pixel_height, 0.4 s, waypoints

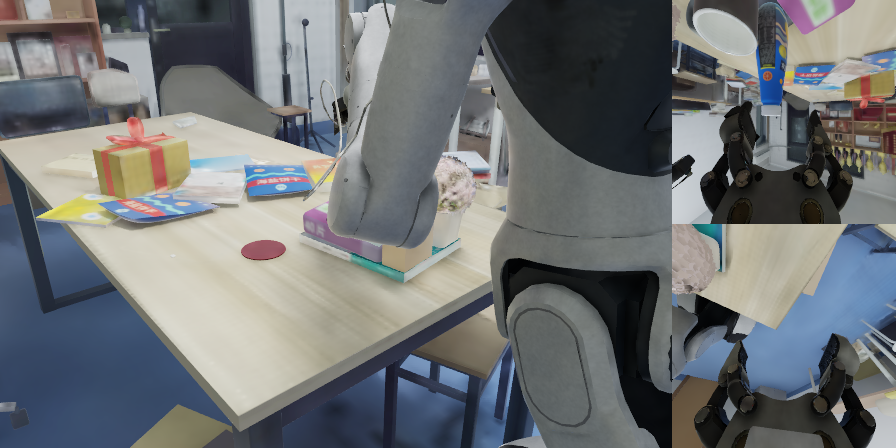R 353 202 1122, -2 100 3, 31 -2 95, 104. L 39 227 1013, -11 71 69, -99 1 -17, 72. Camera 466, 0 39 92, 100 1 0

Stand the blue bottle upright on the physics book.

done
